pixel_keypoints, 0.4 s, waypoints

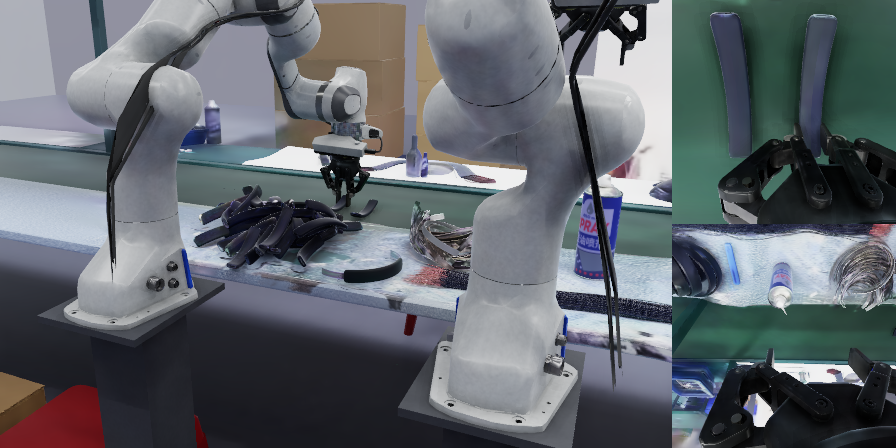R 417 -263 1019, 20 72 67, -92 -10 38, 88. L 19 -61 1660, -5 95 31, -91 -17 37, 25. Camera 449, 0 -95 -30

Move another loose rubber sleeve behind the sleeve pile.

L510399502497462506519468502
